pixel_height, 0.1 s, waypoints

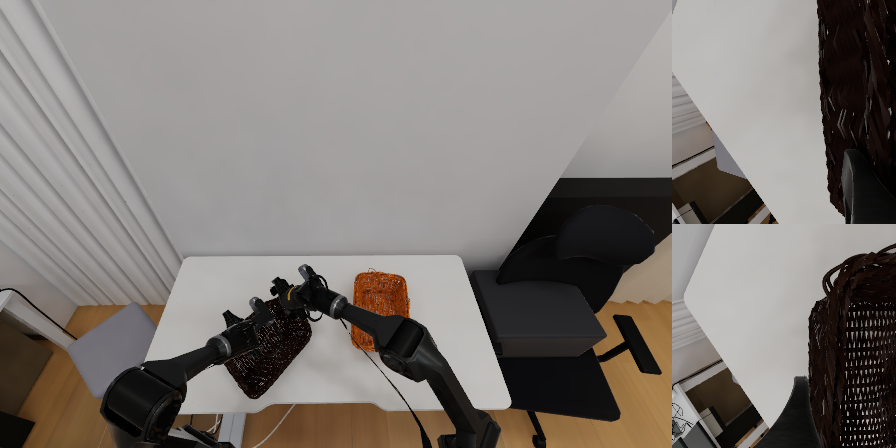R -155 866 488, -46 81 36, 59 58 -56, 61. L -269 888 401, -32 84 44, 60 54 -59, 14. Camera 1105, 1 73 68, 100 -1 0

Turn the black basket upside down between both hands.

R278300236500502502499 L239330227505500506486
